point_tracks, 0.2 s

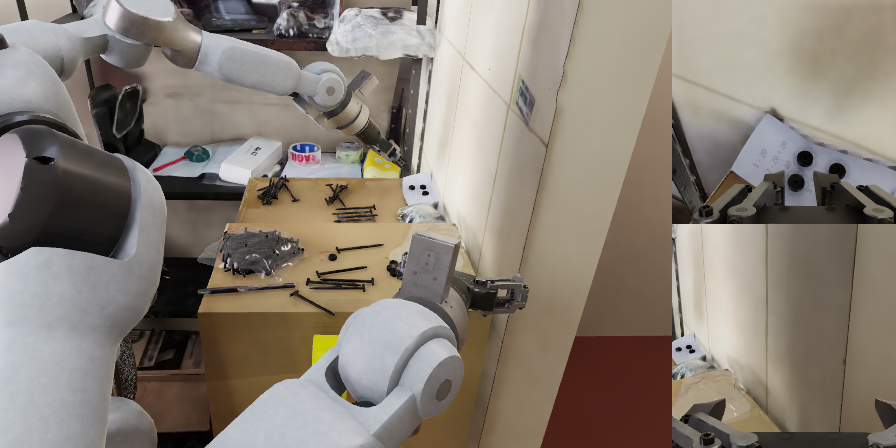R 176 49 730, 44 -21 87, 89 24 -39, 102. L 155 -130 1313, 63 46 63, 45 44 -77, 21. Camera 595, 1 -87 -49
0: (450.0, 292.6, 0.625)
1: (430.0, 250.5, 0.754)
2: (525.1, 276.7, 0.706)
10: (373.0, 137.2, 1.238)
11: (409.2, 169.8, 1.297)
12: (399.4, 163.1, 1.329)

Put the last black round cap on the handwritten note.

10: (368.2, 129.9, 1.211)
11: (405.6, 165.9, 1.264)
12: (397.5, 158.6, 1.297)
